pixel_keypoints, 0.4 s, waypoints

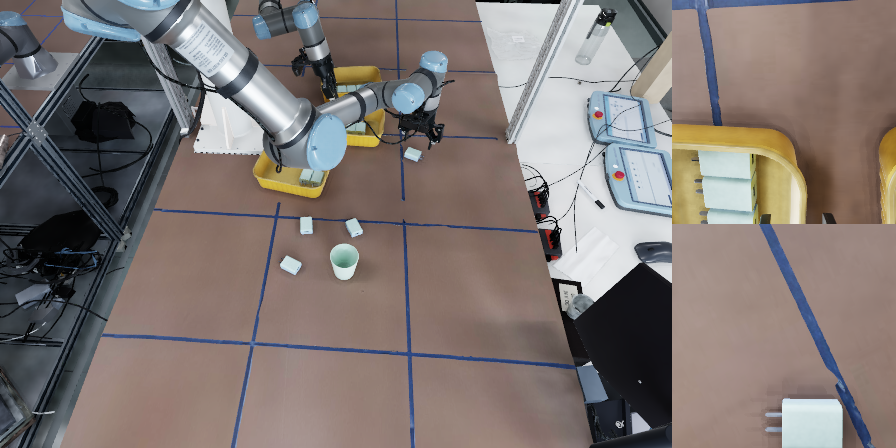R 277 -273 1364, 1 57 82, -88 -39 28, 83. L -5 -453 1456, 31 65 70, 11 -75 65, 38. Camera 1017, -1 -57 -82

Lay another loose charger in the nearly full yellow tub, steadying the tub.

R586349508592396508567383506 L488276511500315508498326513
